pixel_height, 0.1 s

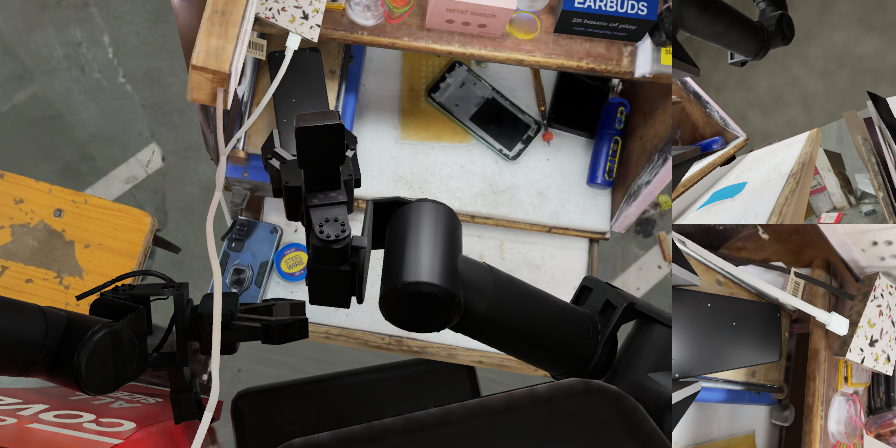R -36 679 271, -16 53 83, 99 7 14, 70. L -48 746 52, 100 9 5, -10 90 42, 53. Camera 864, 0 97 23, 100 0 0

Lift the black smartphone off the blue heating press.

R307135188501500501480 L298319118500500500501
